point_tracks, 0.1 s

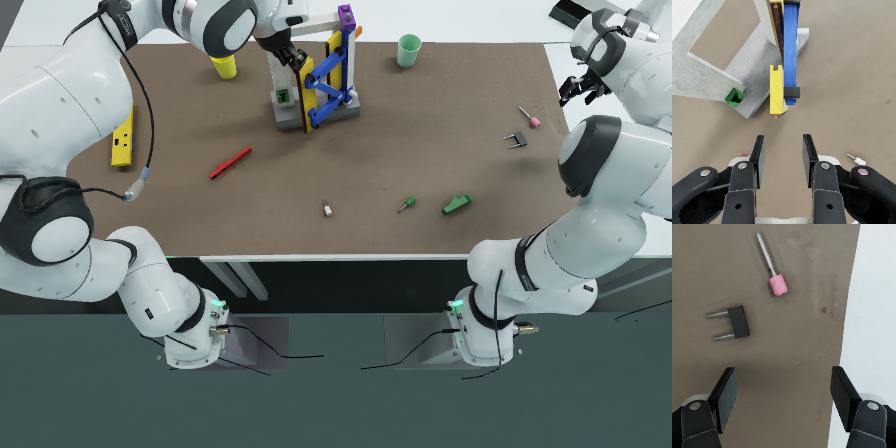R 654 -334 1072, -1 31 95, 100 -8 3, 69. L -105 -369 903, 17 12 98, 77 60 -21, 34. Camera 1034, 0 -40 -92
0: (603.4, 72.6, 0.958)
1: (558.8, 103.3, 1.071)
2: (590.4, 101.1, 1.074)
10: (273.4, 33.0, 0.786)
11: (299.3, 70.3, 0.897)
12: (281.9, 58.4, 0.909)

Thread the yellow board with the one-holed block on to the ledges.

0: (603.5, 72.5, 0.958)
1: (558.8, 103.3, 1.071)
2: (590.4, 101.1, 1.074)
10: (277.7, 27.8, 0.800)
11: (304.4, 65.1, 0.909)
12: (287.2, 54.1, 0.922)
